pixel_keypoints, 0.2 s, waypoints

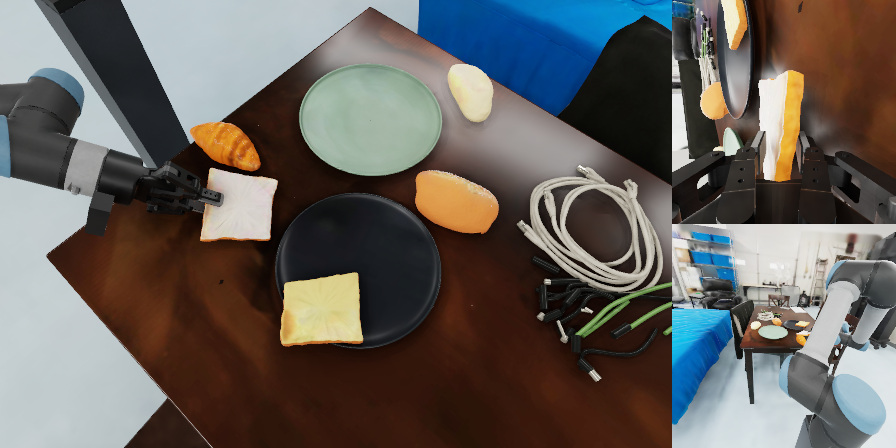R -205 -35 707, 86 25 44, -50 38 78, 28. Camera 652, 0 -45 -89

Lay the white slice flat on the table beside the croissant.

R294437504377459501368478507
